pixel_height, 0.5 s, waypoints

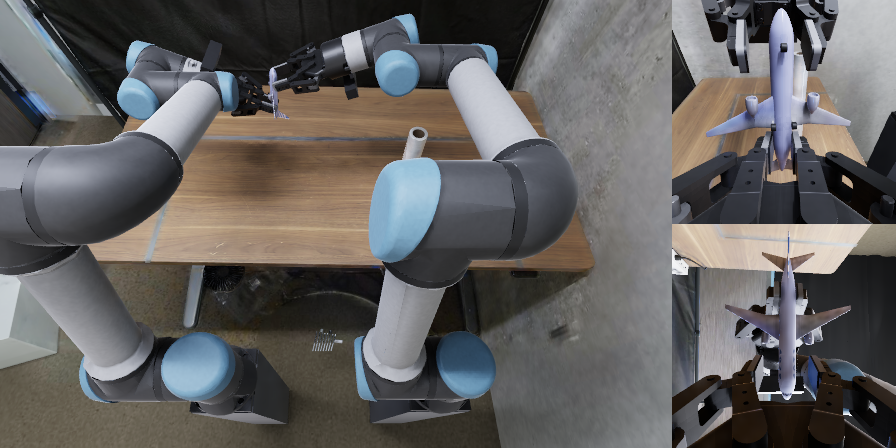R -111 543 692, -94 33 -6, 7 1 -100, 42. L -146 617 690, 93 36 -5, -5 -1 -100, 16. Camera 941, 2 86 50, 100 -2 0

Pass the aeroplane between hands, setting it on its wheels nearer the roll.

R280078398500500500458 L269104324500500500484
